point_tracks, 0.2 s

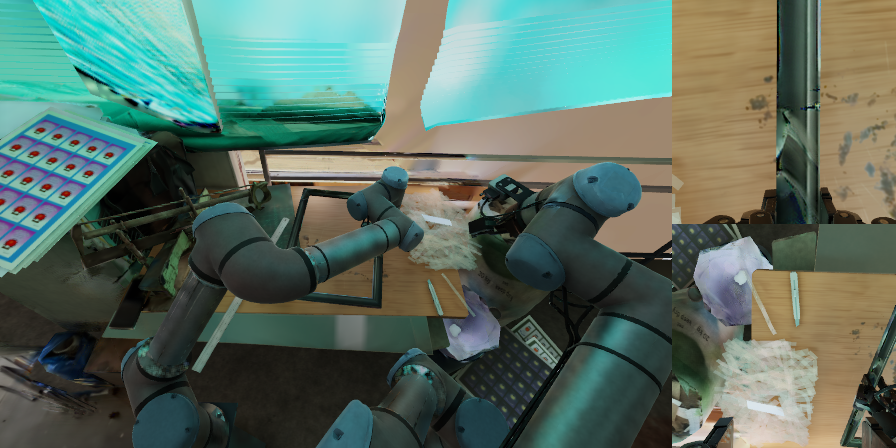R 370 20 706, -1 22 98, -100 0 -1, 87. L 158 64 1080, -4 65 76, -99 -12 6, 32. Camera 959, 2 -65 -76
0: (522.8, 221.0, 0.588)
1: (513.6, 232.6, 0.706)
2: (468.8, 232.5, 0.705)
10: (384.6, 220.1, 0.988)
11: (372.1, 240.8, 1.081)
12: (386.4, 242.6, 1.078)

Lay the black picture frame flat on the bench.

0: (522.9, 221.0, 0.588)
1: (513.6, 232.6, 0.706)
2: (468.8, 232.5, 0.705)
10: (385.7, 233.4, 1.042)
11: (378.1, 252.7, 1.134)
12: (383.3, 253.4, 1.133)
